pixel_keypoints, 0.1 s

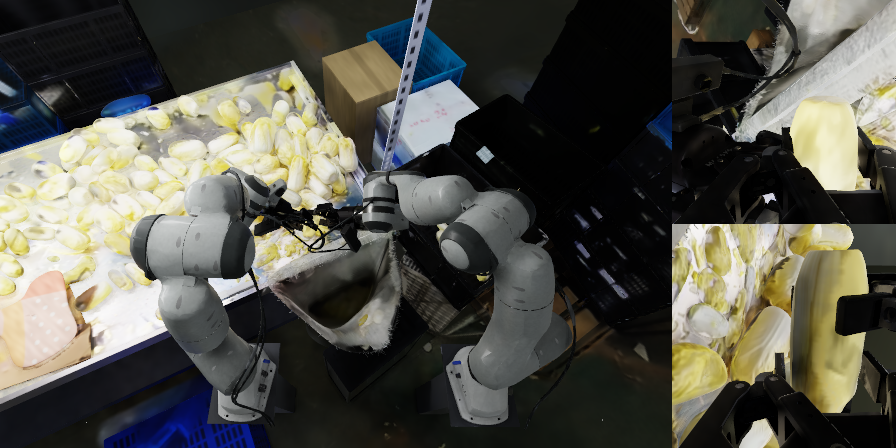R -80 -24 1274, -91 -1 41, -34 -53 -78, 59. L -88 17 1252, 72 47 51, -66 23 71, 47. Camera 1228, -3 -50 -87

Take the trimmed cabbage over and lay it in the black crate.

R509490499480494487475486512 L448482500472509489477506511
